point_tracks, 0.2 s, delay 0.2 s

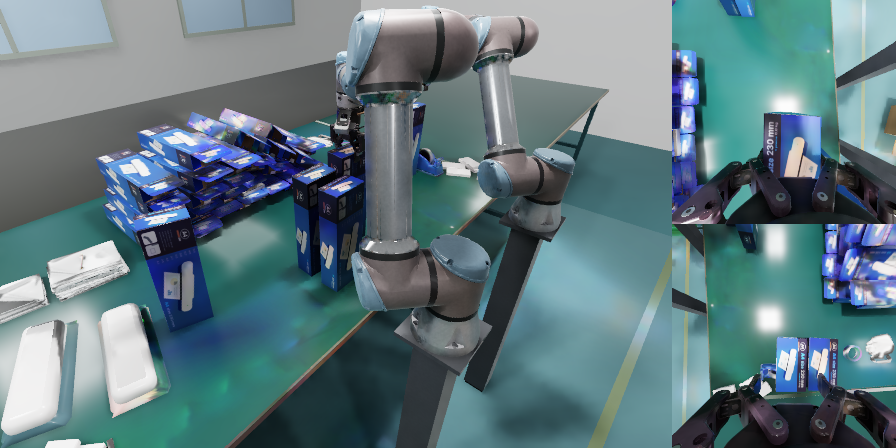R 363 -610 1700, -5 81 59, -71 -44 55, 87. L 40 -221 1257, 0 83 55, 71 39 -59, 73. Camera 874, 0 -83 -56
0: (421.4, 60.3, 1.630)
1: (426.7, 91.6, 1.671)
2: (406.9, 85.8, 1.729)
10: (348.6, 122.1, 1.191)
11: (358.3, 161.6, 1.230)
12: (337.9, 153.6, 1.285)

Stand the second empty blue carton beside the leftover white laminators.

0: (417.6, 62.5, 1.598)
1: (423.1, 94.3, 1.639)
2: (403.0, 88.3, 1.698)
10: (323.4, 118.0, 1.232)
11: (333.6, 156.3, 1.271)
12: (314.9, 148.9, 1.326)
